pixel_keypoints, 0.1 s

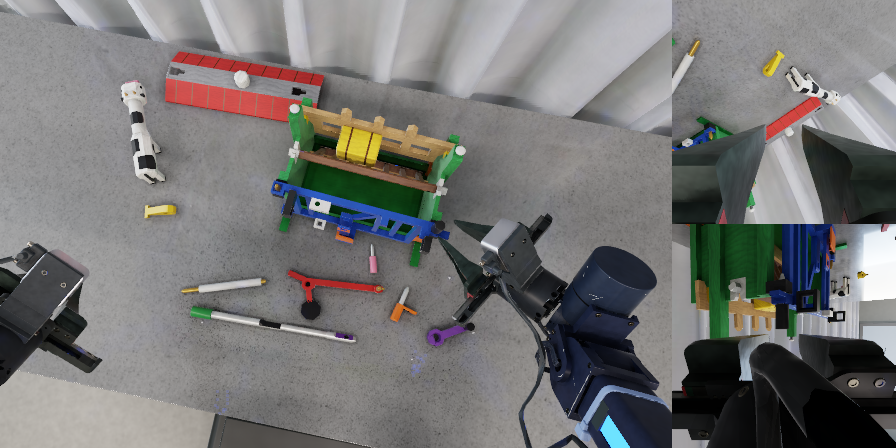R 151 14 580, -68 -55 49, -69 71 -15, 30. L -321 69 527, 2 -42 91, -73 -62 -28, 28. Camera 768, 1 -21 -98

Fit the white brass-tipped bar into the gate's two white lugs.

R720640435654518460622559462 L187667557242574563275592541
